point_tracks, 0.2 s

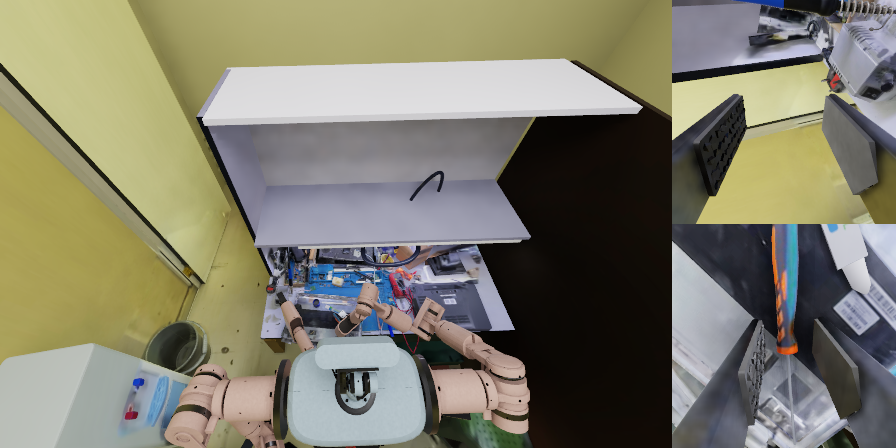R 43 474 1161, -17 53 83, 76 -47 45, 30. L -244 335 1128, -51 -45 73, 7 82 56, 50. Camera 1241, -1 -63 -78
0: (351.0, 322.0, 1.061)
1: (341.2, 330.9, 1.150)
2: (349.4, 323.8, 1.173)
10: (291.6, 318.8, 1.041)
11: (282.8, 304.3, 1.148)
12: (279.7, 294.0, 1.109)

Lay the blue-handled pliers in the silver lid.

0: (351.1, 321.5, 1.057)
1: (341.2, 330.6, 1.146)
2: (349.4, 323.5, 1.169)
10: (291.7, 318.8, 1.041)
11: (282.8, 304.3, 1.148)
12: (279.8, 294.0, 1.109)
